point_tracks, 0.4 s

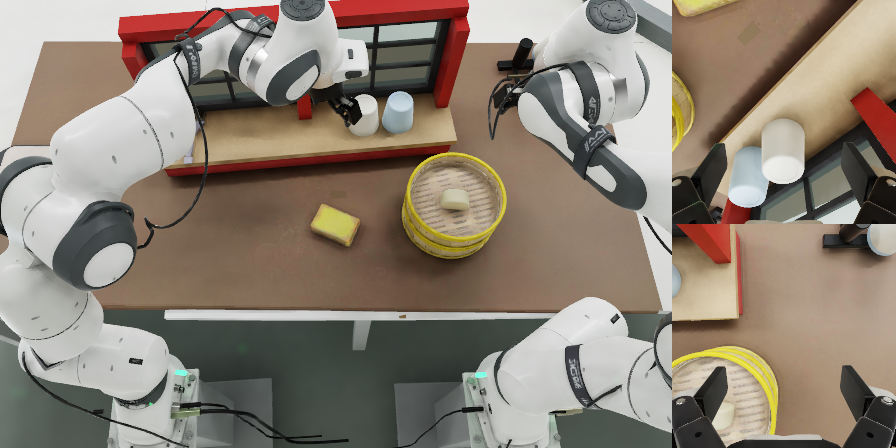R 384 -236 1065, -1 15 99, 100 -6 2, 88. L -5 -239 1115, 13 28 95, -75 -60 28, 88. Camera 1135, -1 -42 -91
0: (546.6, 84.7, 0.946)
1: (496.7, 110.6, 1.064)
2: (548.5, 107.7, 1.066)
10: (325.2, 82.9, 1.002)
11: (315.2, 99.9, 1.131)
12: (352.6, 126.6, 1.100)

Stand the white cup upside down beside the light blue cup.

0: (546.8, 84.7, 0.946)
1: (496.8, 110.6, 1.064)
2: (548.7, 107.7, 1.066)
10: (285.8, 105.2, 0.939)
11: (280.4, 119.8, 1.069)
12: (318.9, 149.0, 1.039)
